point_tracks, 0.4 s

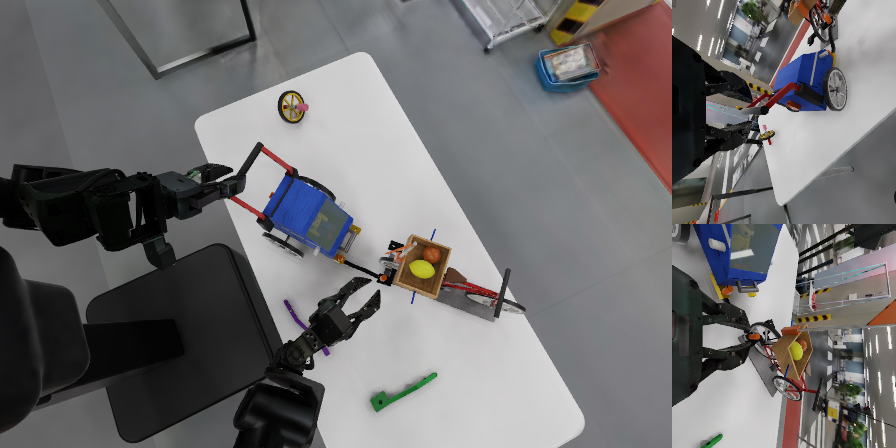R 83 147 770, 67 -40 62, 63 76 -19, 25. L -206 -106 691, 52 -39 76, -84 -38 38, 37. Camera 899, 0 -24 -97
0: (337.0, 317.9, 0.696)
1: (365.8, 280.2, 0.774)
2: (378.4, 295.6, 0.766)
10: (186.7, 191.2, 0.600)
11: (226.7, 168.5, 0.702)
12: (246.8, 177.4, 0.680)

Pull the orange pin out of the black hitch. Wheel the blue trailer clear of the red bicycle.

0: (344.4, 311.5, 0.708)
1: (371.8, 274.8, 0.787)
2: (384.6, 290.3, 0.778)
10: (196.8, 187.3, 0.613)
11: (234.0, 165.3, 0.715)
12: (254.4, 173.6, 0.693)
